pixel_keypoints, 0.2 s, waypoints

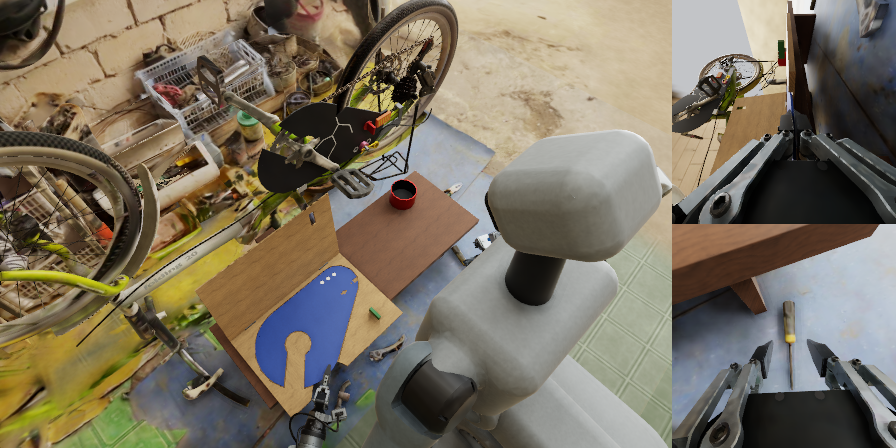R 480 127 1548, -20 9 97, 91 -35 22, 49. L -20 419 1262, 22 -82 53, 1 55 84, 3. Camera 1436, 0 -55 -84

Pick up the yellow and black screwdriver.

R651552507623559506642547507 L483778500493715497493713503
